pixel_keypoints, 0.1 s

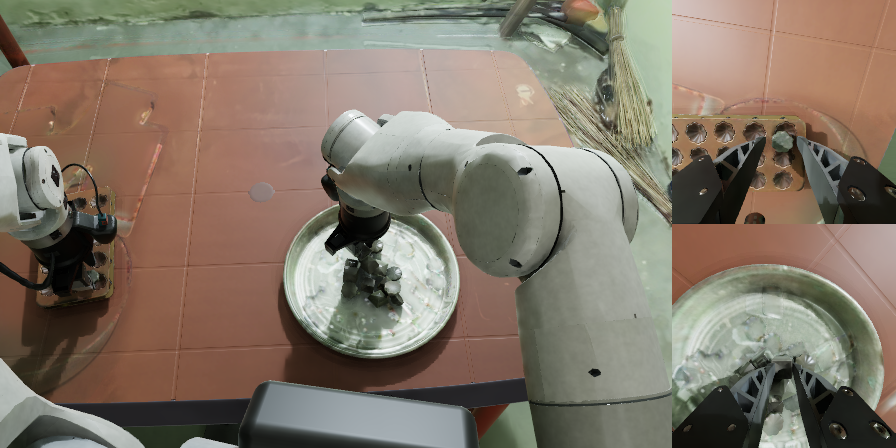R 46 44 931, 0 52 85, 72 -59 36, 22. L -389 77 884, 0 52 86, 19 84 -51, 39. Camera 856, 0 -52 -85

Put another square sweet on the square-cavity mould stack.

R536463470528532477536520469 L222504475255591476256537480
